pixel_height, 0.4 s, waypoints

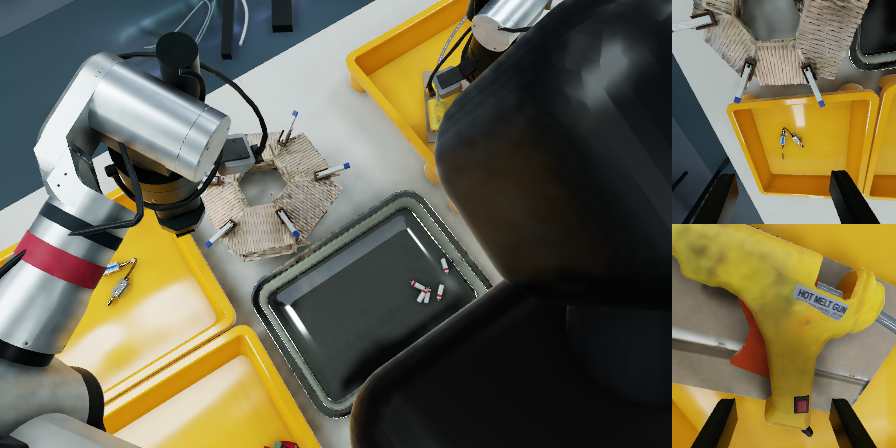R 270 865 575, 4 100 7, -29 -5 96, 62. L -211 638 266, -20 97 9, 41 17 -89, 63. Camera 891, 0 94 34, 100 0 0

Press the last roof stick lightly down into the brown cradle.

R484082062500500500501 L174197252500500500501
